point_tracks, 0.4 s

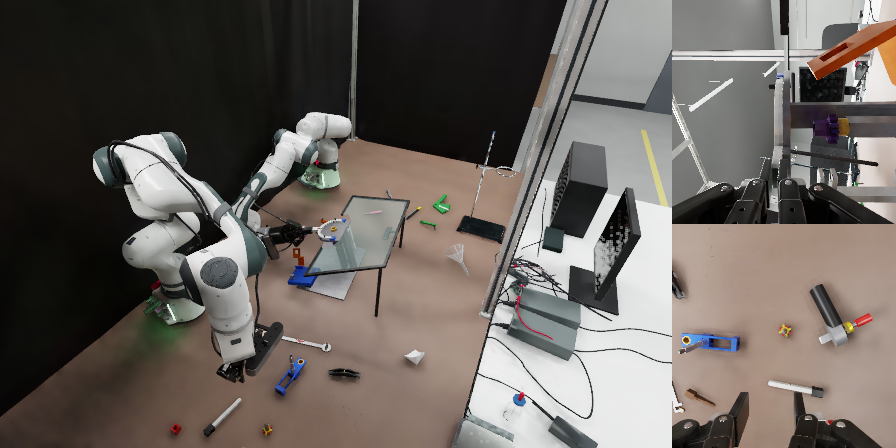R -220 357 932, -2 77 64, -46 56 -69, 40. L -110 28 1568, 96 -15 -24, 26 82 51, 8. Camera 1122, 0 -80 -60
0: (238.5, 342.0, 0.855)
1: (253.2, 360.1, 0.952)
2: (237.9, 380.6, 0.911)
10: (282.2, 234.9, 1.597)
11: (310.2, 233.6, 1.575)
12: (308.2, 228.0, 1.561)

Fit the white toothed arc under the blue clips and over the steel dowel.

0: (238.4, 341.9, 0.855)
1: (253.2, 360.1, 0.952)
2: (237.9, 380.4, 0.911)
10: (283.1, 235.6, 1.599)
11: (310.9, 233.8, 1.577)
12: (309.3, 229.1, 1.565)
